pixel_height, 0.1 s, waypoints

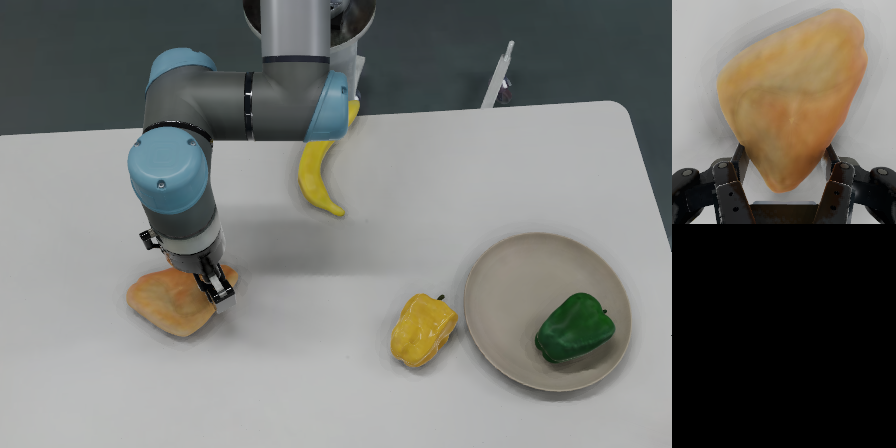R -159 948 400, 1 100 0, -54 1 84, 62. Camera 970, 1 89 46, 100 -1 0

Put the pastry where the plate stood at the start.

R209284017500500500460
